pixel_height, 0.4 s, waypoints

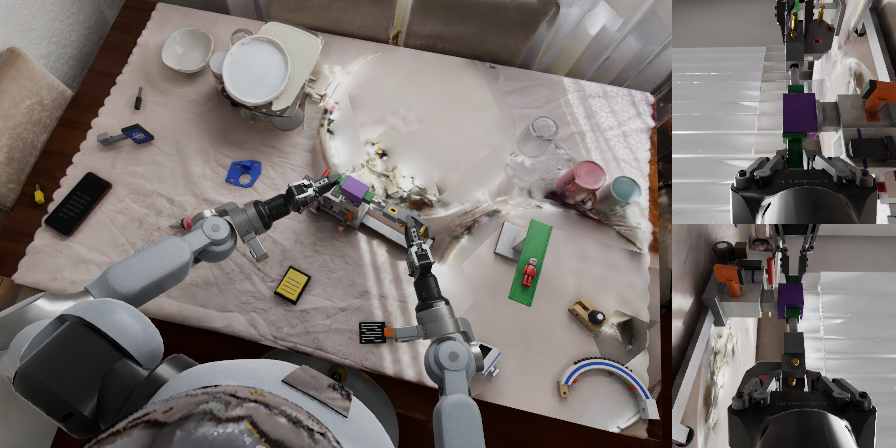R 153 870 324, -21 0 98, -1 -100 0, 29. L 3 866 424, 89 -1 46, 0 100 1, 18. Camera 1011, 0 94 35, 100 0 0

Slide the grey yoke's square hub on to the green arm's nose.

R406221141500500500471 L337179145500500500482
